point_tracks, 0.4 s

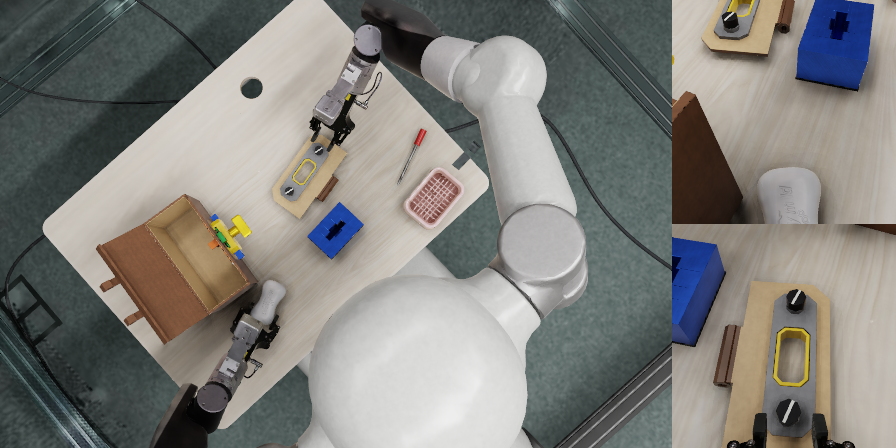R -25 -178 1376, -39 69 61, -85 -52 4, 32. L -158 196 1392, 30 -57 76, 90 44 -3, 51. Camera 1421, 0 -6 -100
0: (347.0, 92.9, 1.303)
1: (334.4, 145.6, 1.375)
2: (313.5, 133.0, 1.377)
10: (238.1, 357.0, 1.300)
11: (276.7, 323.7, 1.391)
12: (246.8, 308.7, 1.393)

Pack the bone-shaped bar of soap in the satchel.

0: (346.9, 92.9, 1.303)
1: (334.4, 145.6, 1.375)
2: (313.5, 133.0, 1.377)
10: (237.3, 360.8, 1.245)
11: (272.8, 326.1, 1.338)
12: (260.2, 318.5, 1.341)
